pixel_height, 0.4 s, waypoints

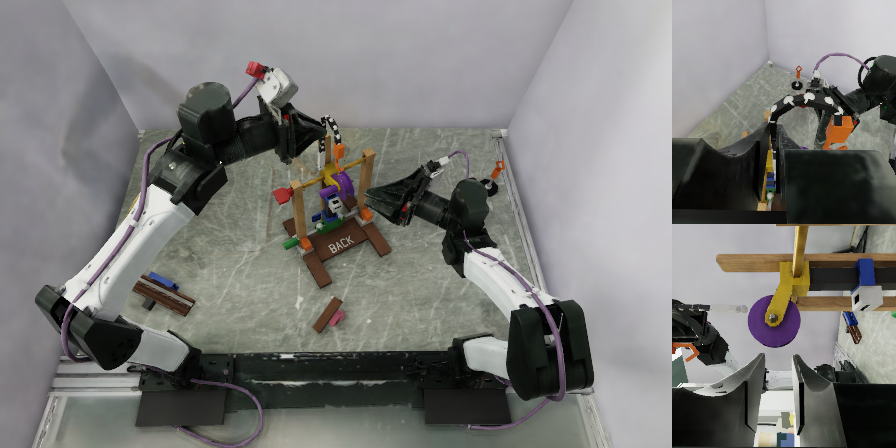R 83 680 474, -86 0 50, 0 100 0, 26. L -23 518 503, 86 5 50, 50 0 -86, 8. Camera 963, 1 86 51, 100 -1 0

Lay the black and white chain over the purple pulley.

R373196283500501500501 L331117454503502495492
